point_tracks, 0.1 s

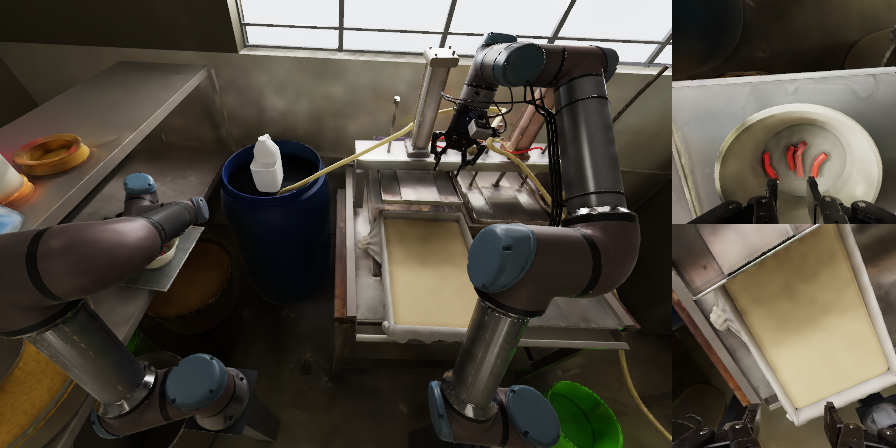R 315 -152 773, -17 84 52, 87 38 -33, 55. L -679 56 1024, -35 56 75, -20 74 -64, 26. Camera 934, 2 -67 -74
0: (464.3, 127.6, 0.711)
1: (433.8, 166.6, 0.785)
2: (460.1, 174.9, 0.761)
10: (150.6, 220.7, 0.934)
11: (152.1, 243.6, 1.009)
12: (159.7, 234.2, 1.039)

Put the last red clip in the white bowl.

0: (464.3, 127.6, 0.711)
1: (433.8, 166.6, 0.785)
2: (460.2, 174.9, 0.761)
10: (147.5, 209.6, 0.886)
11: (149.3, 234.4, 0.962)
12: (157.2, 224.9, 0.991)
